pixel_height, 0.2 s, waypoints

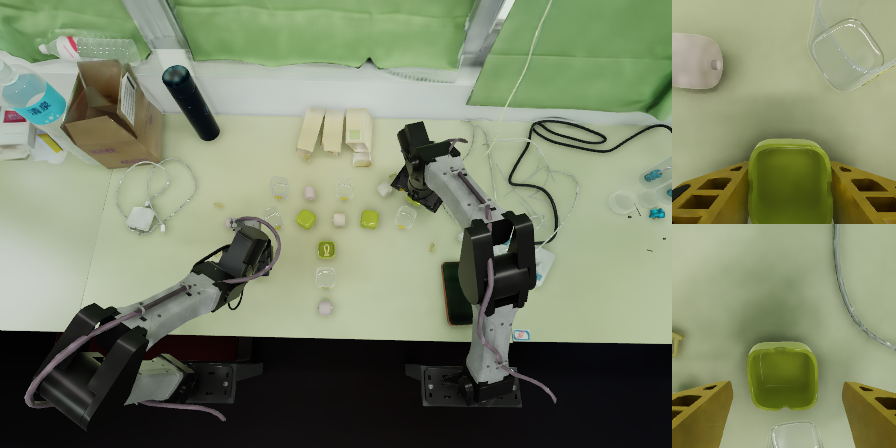R 196 866 374, 13 98 15, 81 -2 -58, 69. L -210 885 231, 0 86 52, 100 1 -2, 43. Camera 903, -1 95 32, 100 1 0

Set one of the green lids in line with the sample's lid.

R418194032500499501499 L254251018500500500486
